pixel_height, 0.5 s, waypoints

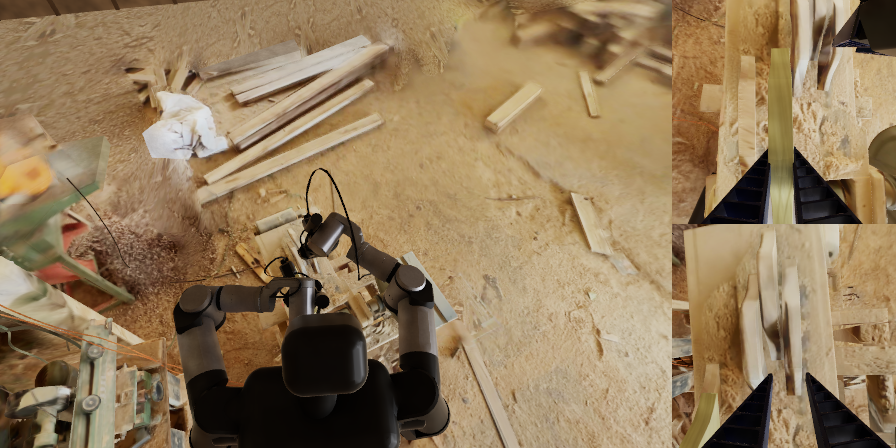R -101 1156 648, -27 90 33, 91 13 40, 33. L -123 1139 502, -10 85 51, 87 -17 45, 20. Camera 1228, -1 83 56, 100 2 0

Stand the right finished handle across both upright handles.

R313254071503499498499 L304291091501500500480
